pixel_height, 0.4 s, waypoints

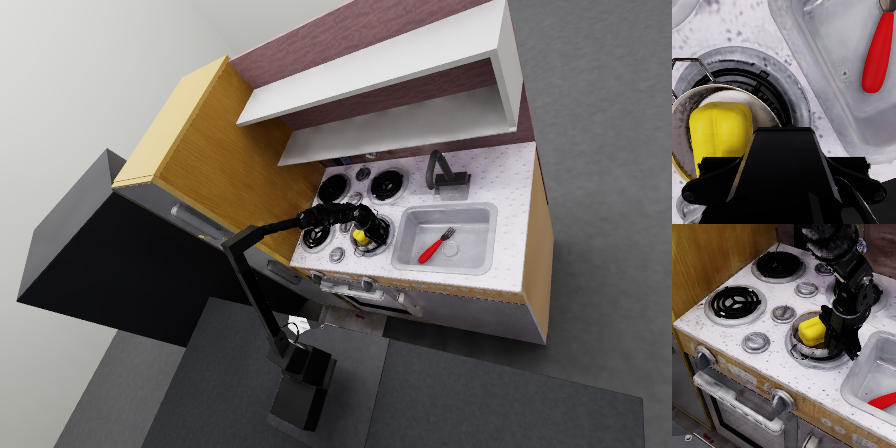R -316 699 481, -8 99 9, 64 12 -76, 6. Camera 731, -44 69 57, 84 54 0

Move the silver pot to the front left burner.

R373235054499499500494
